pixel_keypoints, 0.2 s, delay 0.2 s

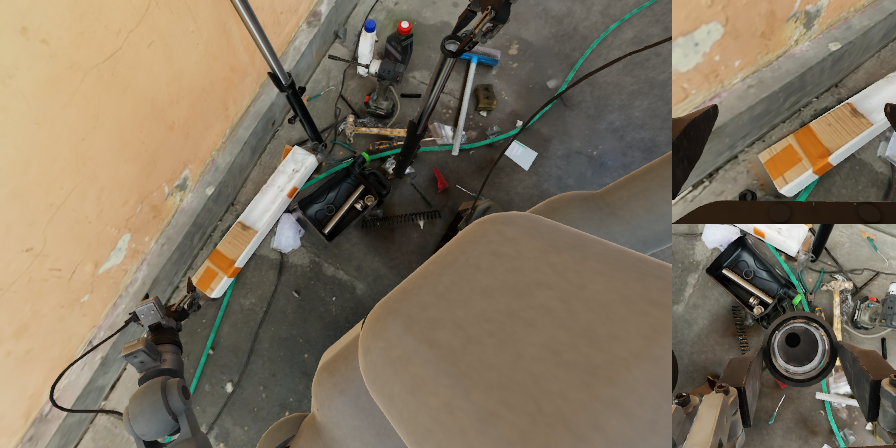R 235 -355 671, -34 23 91, 3 -97 26, 50. L -395 144 811, -31 -58 75, 92 -38 9, 101. Camera 1198, 0 -26 -96

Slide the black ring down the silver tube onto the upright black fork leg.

R665161516618254515617217511
